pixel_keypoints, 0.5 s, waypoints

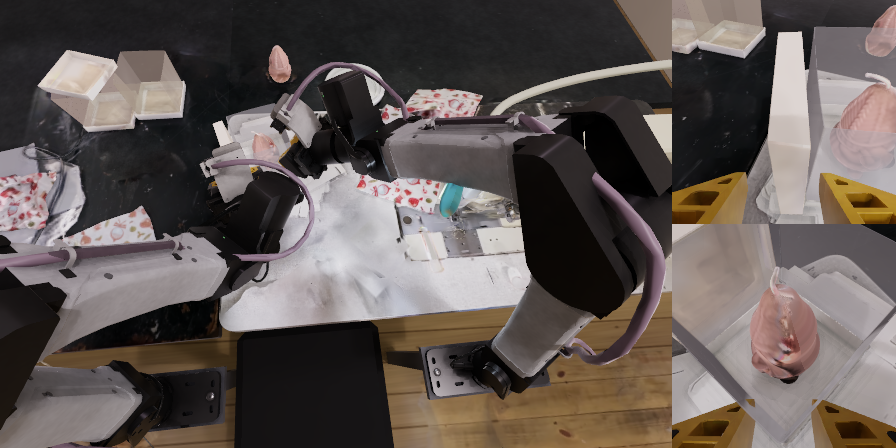R -88 -137 584, -74 -8 67, 42 -83 36, 27. L -179 -83 554, -39 -63 67, 91 -38 17, 36. Camera 572, 5 -38 -92

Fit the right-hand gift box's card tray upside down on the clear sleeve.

R500385500449405502459381498 L415489516417422516391436520
